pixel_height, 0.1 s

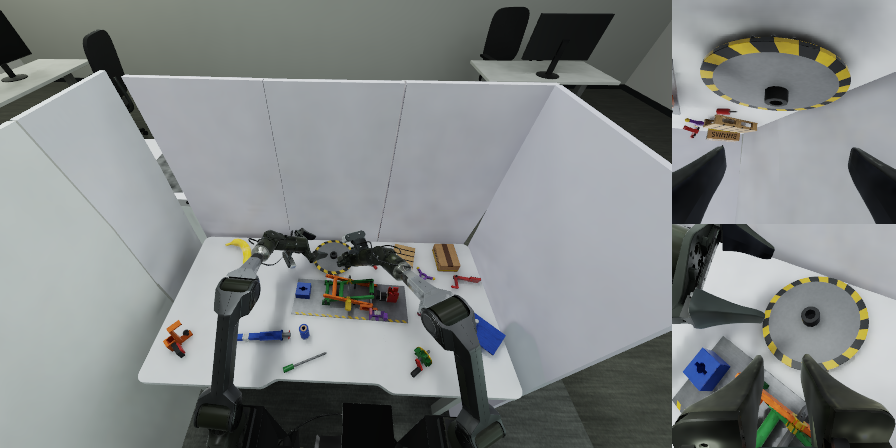R 27 812 587, -52 71 48, 81 23 53, 29. L -73 845 670, 74 57 36, -45 3 89, 99. Camera 944, 0 73 68, 100 0 0

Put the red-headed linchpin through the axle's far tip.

R363261092487497474499 L318246097500499500501
